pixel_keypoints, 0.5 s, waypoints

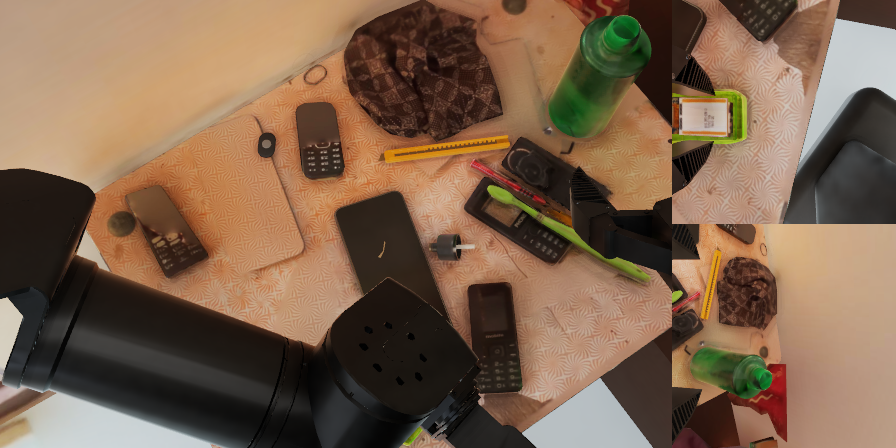R 235 -59 680, -26 -56 79, 94 -33 8, 94. L 56 173 811, 0 32 95, -69 68 -24, 38. Camera 850, 0 -32 -95

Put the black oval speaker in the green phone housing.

L518582496492639504539596496
